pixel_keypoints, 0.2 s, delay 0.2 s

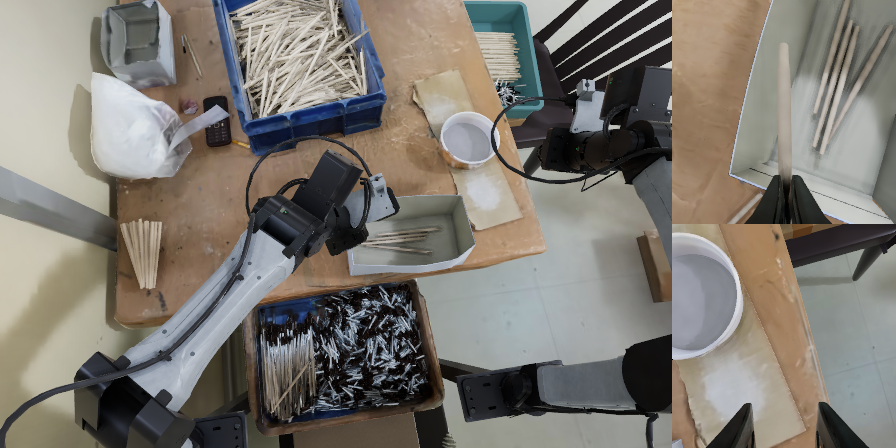R 390 -129 659, 5 -17 98, 99 11 -3, 32. L 35 -9 660, 42 -3 91, 40 90 -16, 6. Camera 760, 0 -29 -96

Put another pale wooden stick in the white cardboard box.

R756391500700392500726396500 L526480505553497501551481499
